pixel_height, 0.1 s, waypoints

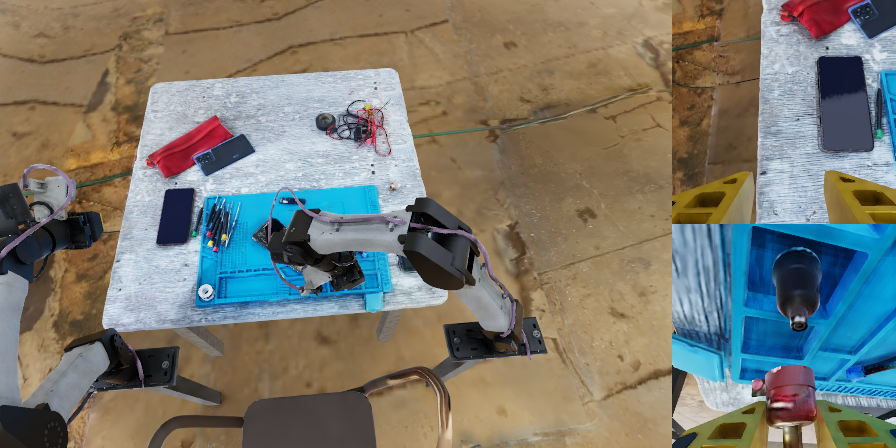R 38 836 337, 44 89 13, -33 2 94, 22. L -510 681 383, -5 72 69, 100 0 8, 35. Camera 896, -1 88 48, 100 1 0

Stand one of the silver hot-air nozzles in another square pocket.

R355274057503501497494 L084222215500500500501
